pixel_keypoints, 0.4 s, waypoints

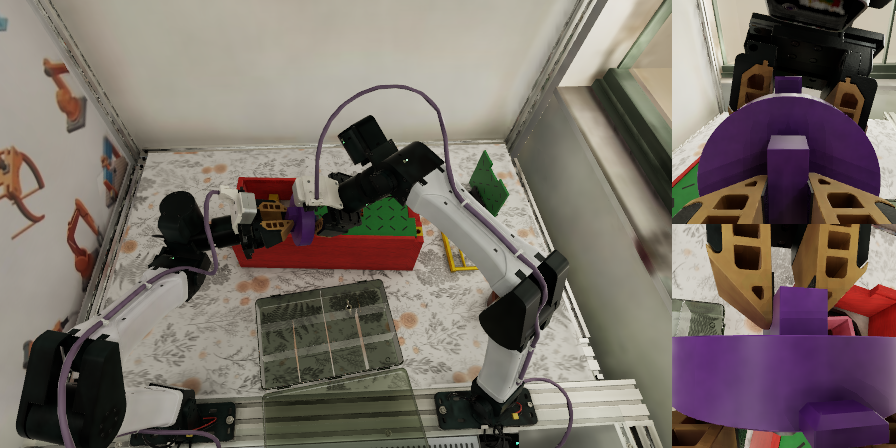R -41 -14 739, -70 35 62, -18 -93 32, 39. L -91 -9 726, 97 -20 13, 24 84 -49, 18. Camera 879, 1 -54 -84

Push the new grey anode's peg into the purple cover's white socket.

R549447497502509497497462500 L370521490435504503433492492
